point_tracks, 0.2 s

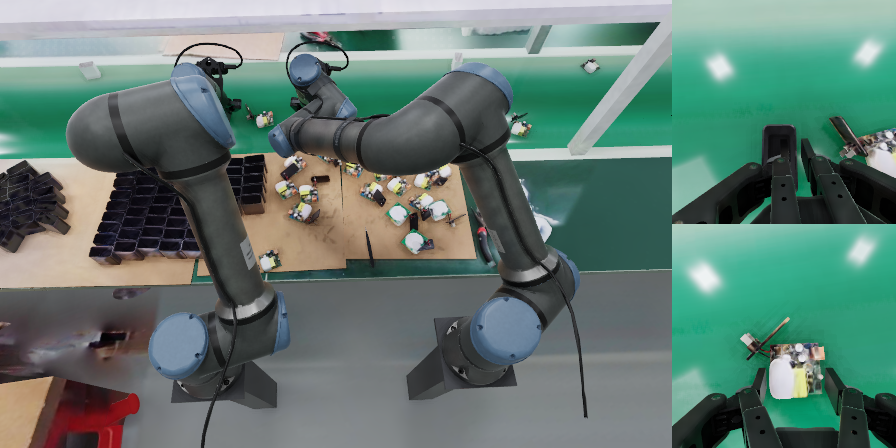R -57 -339 1287, 6 8 99, 99 11 -6, 56. L -334 -349 1270, 4 -4 100, 100 3 -4, 15. Camera 994, -1 -46 -89
0: (313.2, 99.9, 1.168)
1: (305.4, 113.5, 1.290)
2: (329.6, 115.8, 1.285)
10: (213.9, 100.0, 1.150)
11: (232.5, 110.2, 1.269)
12: (221.3, 110.0, 1.270)

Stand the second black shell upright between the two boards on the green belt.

0: (312.9, 97.1, 1.141)
1: (305.0, 111.1, 1.263)
2: (329.7, 113.4, 1.258)
10: (211.6, 96.7, 1.128)
11: (230.7, 107.4, 1.248)
12: (219.4, 107.2, 1.249)
